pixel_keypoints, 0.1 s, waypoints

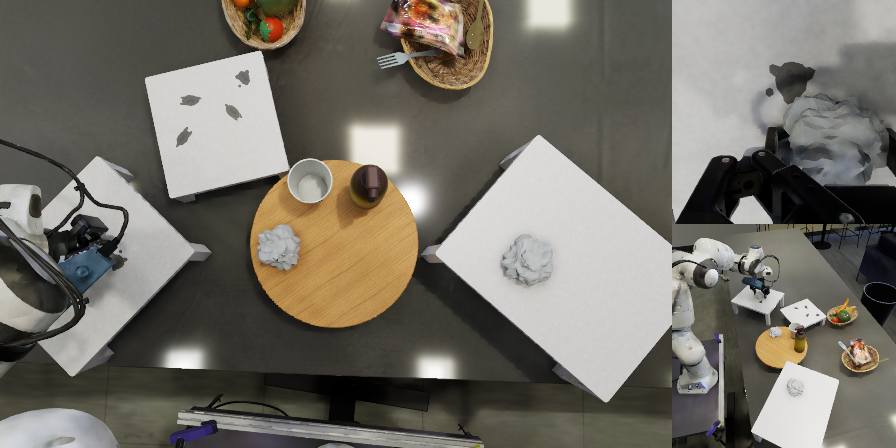R -421 52 783, 1 9 100, -71 70 -6, 78. Camera 899, -1 -8 -100

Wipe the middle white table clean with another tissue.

R247547510299531507274568510
